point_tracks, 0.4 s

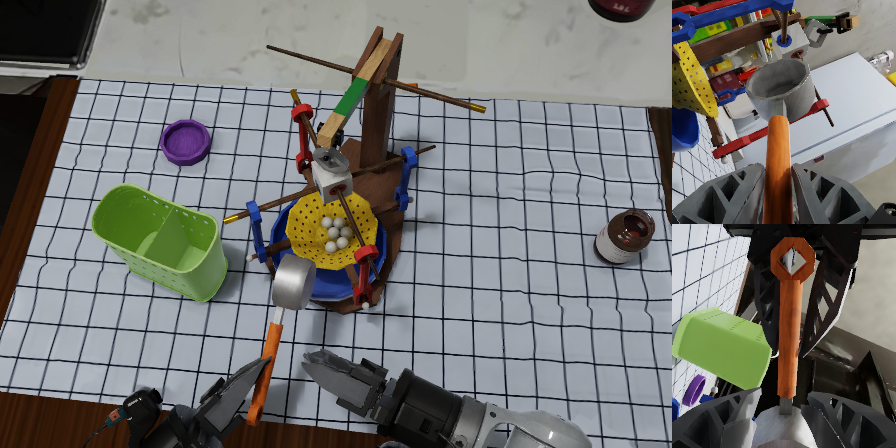R -21 144 659, -90 -38 21, -18 -10 -98, 30. L -79 155 665, 70 -70 10, 12 -2 -99, 15. Camera 806, 0 -42 -91
0: (419.3, 407.1, 0.635)
1: (320.9, 355.2, 0.684)
2: (311.1, 360.4, 0.635)
10: (183.3, 447.6, 0.653)
11: (263.7, 369.7, 0.648)
12: (263.7, 362.9, 0.682)

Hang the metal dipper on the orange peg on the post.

0: (416.5, 408.0, 0.634)
1: (317.9, 356.1, 0.683)
2: (308.1, 361.5, 0.634)
10: (183.2, 447.6, 0.653)
11: (263.7, 368.3, 0.655)
12: (263.7, 364.4, 0.675)
